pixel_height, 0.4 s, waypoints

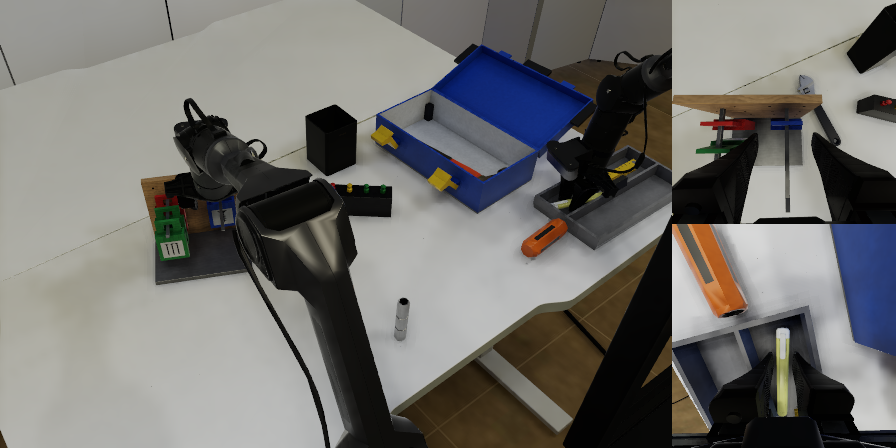R 433 785 906, -16 98 -6, -34 0 94, 22. L -190 683 793, -10 86 50, 98 -1 20, 64. Camera 803, 0 68 73, 100 0 0

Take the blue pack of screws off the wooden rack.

R576179067500500500499 L220205084
